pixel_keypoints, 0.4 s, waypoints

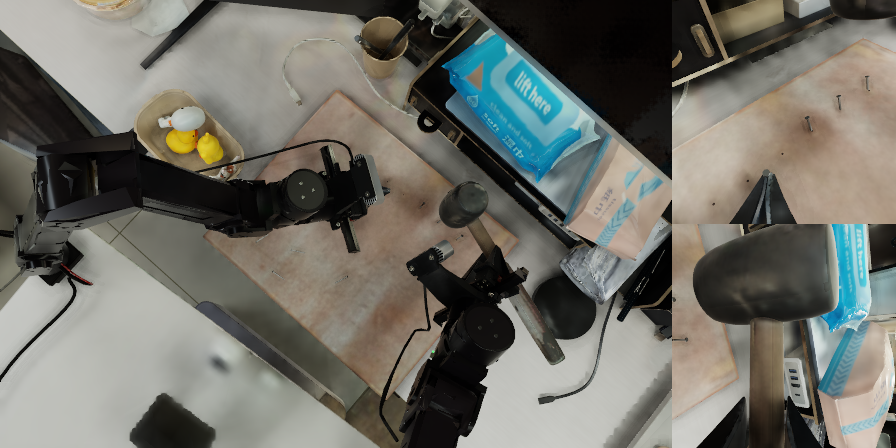R 215 46 885, 38 -67 64, 51 -43 -74, 20. L 71 -50 1008, 86 -16 48, 25 96 -14, 1. Camera 1022, 0 -18 -98

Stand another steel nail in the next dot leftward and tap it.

R632648502649554493659545509 L480474505548460501545445500
